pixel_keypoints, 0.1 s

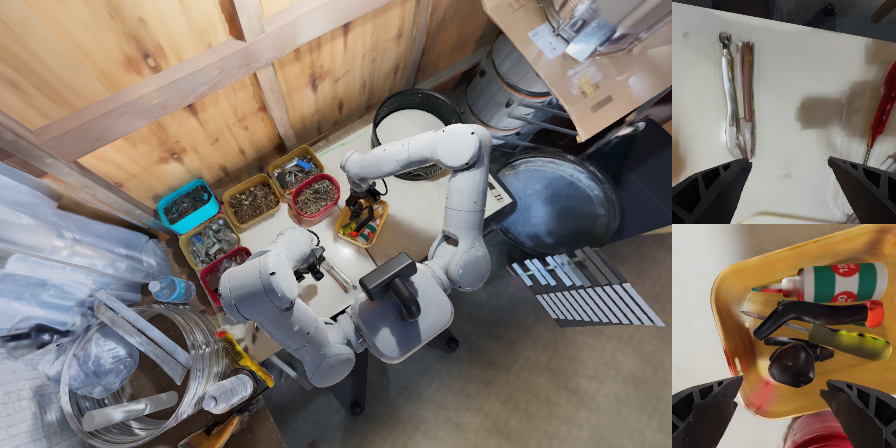R 91 -94 1223, 10 31 95, -66 73 -17, 64. L -86 160 1128, 9 40 91, -74 64 -21, 56. Camera 1258, 0 -31 -95

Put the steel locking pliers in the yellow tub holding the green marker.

R532433478537446480522464480 L469554500
